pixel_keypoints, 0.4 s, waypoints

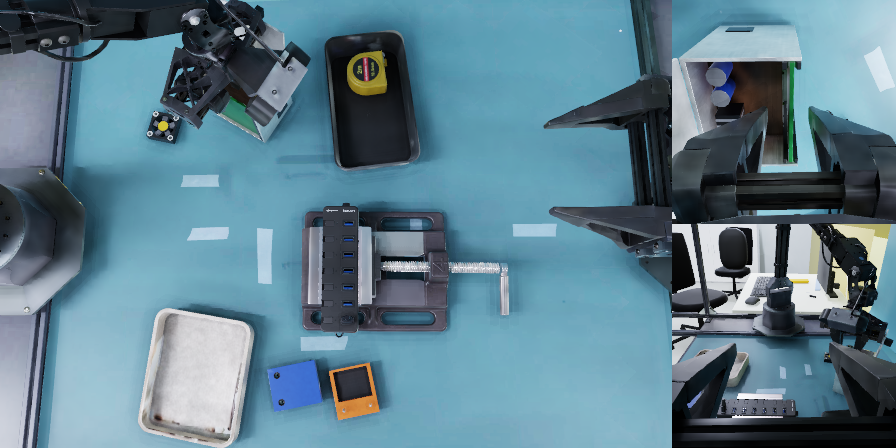R 199 -49 500, -100 0 0, 0 -98 19, 70. L -142 -170 763, 3 21 98, -52 84 -17, 29. Camera 806, -3 -22 -98

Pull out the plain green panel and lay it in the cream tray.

R864414500736491500728341500 L371242510384331509403290508
